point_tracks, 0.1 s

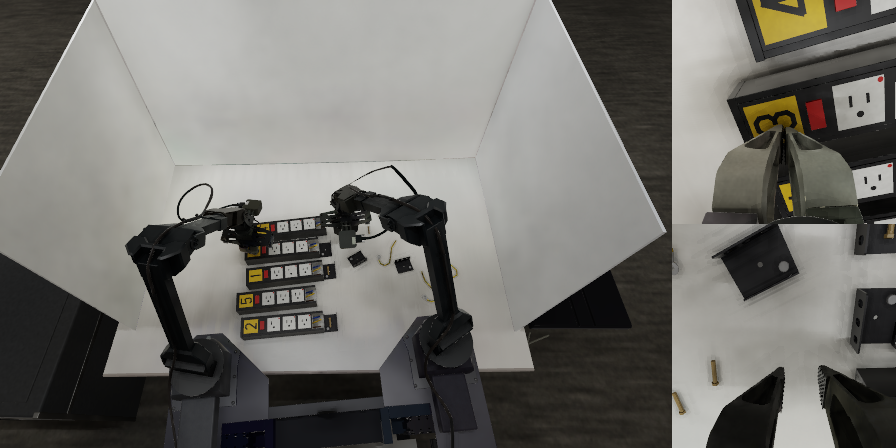R 30 26 1144, 4 51 86, -100 9 -1, 21. L -255 86 1125, 3 51 86, 99 11 -10, 0. Camera 1071, -2 -49 -87
0: (344.8, 211.9, 1.040)
1: (351.8, 231.6, 1.144)
2: (338.9, 232.7, 1.143)
10: (245.2, 233.0, 1.022)
11: (257.6, 252.0, 1.124)
12: (251.4, 251.2, 1.126)

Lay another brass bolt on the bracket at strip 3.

0: (364.8, 203.1, 1.051)
1: (370.0, 223.6, 1.155)
2: (356.9, 224.3, 1.155)
10: (244.8, 231.9, 1.026)
11: (257.3, 250.3, 1.129)
12: (251.2, 249.6, 1.131)
